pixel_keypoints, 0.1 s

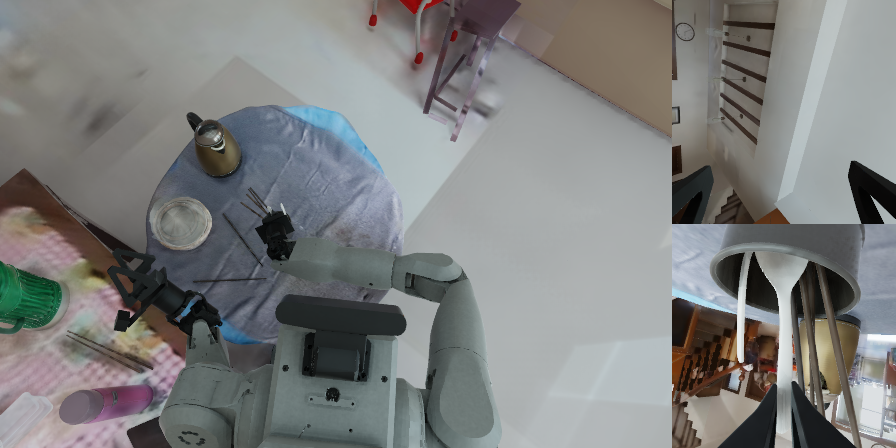R -205 -32 1329, -23 -56 80, -91 40 2, 9. L -421 74 800, -61 -63 -48, 40 27 -87, 89. Camera 1403, 2 -34 -94

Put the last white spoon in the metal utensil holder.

R441520503440486504434489504 L333609500281573500285543500
